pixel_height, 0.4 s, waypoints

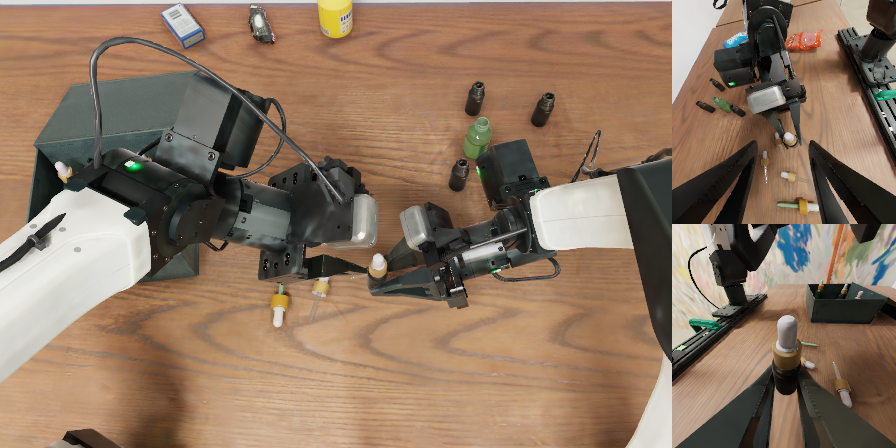R 18 626 237, -95 25 -17, -17 2 98, 22. L -7 529 238, 77 64 5, -8 16 -98, 53. Camera 711, -5 90 44, 100 5 0

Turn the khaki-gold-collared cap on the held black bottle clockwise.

R379278085501501500488 L358269174482422496501
